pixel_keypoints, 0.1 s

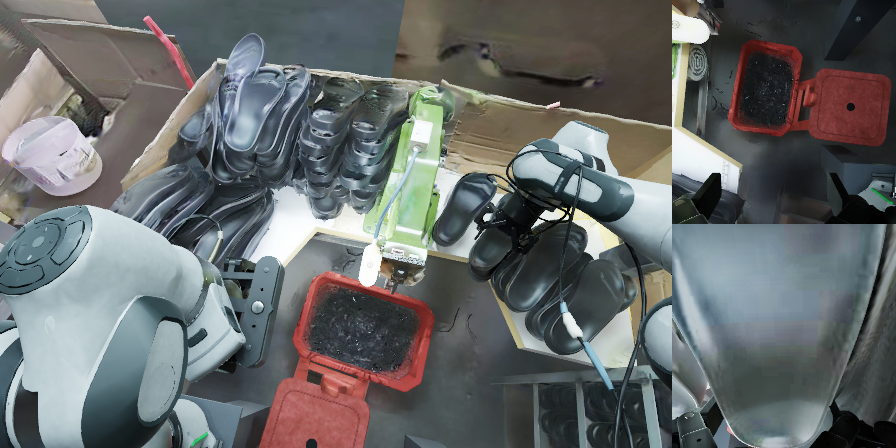R 403 62 914, -28 72 63, 74 58 -33, 80. L -131 150 549, 19 39 90, -15 92 -37, 89. Camera 923, 0 -41 -91

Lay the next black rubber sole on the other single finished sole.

R678487513641525507661546522 L379622500409695502425594498
